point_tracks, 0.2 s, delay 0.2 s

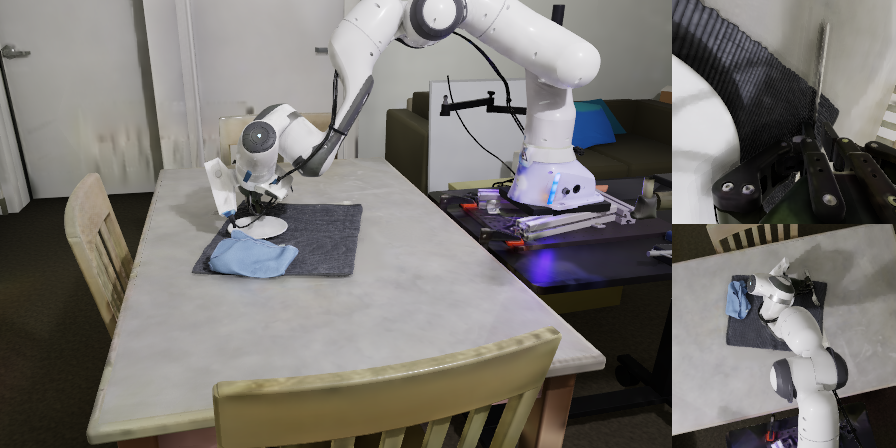R -223 -53 1415, -21 36 91, -31 -91 29, 14. Camera 505, 0 -93 -38
0: (253.2, 183.6, 1.305)
1: (251.8, 209.3, 1.410)
2: (248.3, 197.6, 1.419)

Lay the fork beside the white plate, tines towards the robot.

0: (254.4, 183.2, 1.285)
1: (253.1, 209.5, 1.389)
2: (249.7, 197.6, 1.399)
